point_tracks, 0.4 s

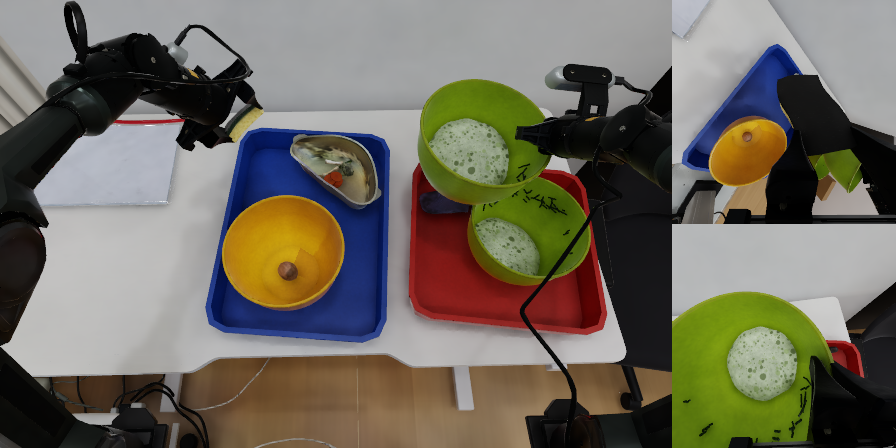R 336 -144 718, -6 -22 97, 99 8 8, 6. L -147 -162 677, 34 4 94, 66 -72 -21, 55. Camera 849, 0 -45 -89
0: (586.5, 137.5, 0.601)
1: (533.8, 135.0, 0.717)
2: (548.9, 136.5, 0.719)
10: (189.9, 94.7, 0.565)
11: (255.9, 100.4, 0.669)
12: (226.4, 137.9, 0.685)

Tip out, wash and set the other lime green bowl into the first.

0: (655.2, 134.1, 0.576)
1: (581.0, 141.1, 0.691)
2: (592.0, 139.5, 0.695)
10: (162.6, 95.1, 0.595)
11: (219.1, 111.4, 0.707)
12: (209.6, 133.0, 0.709)
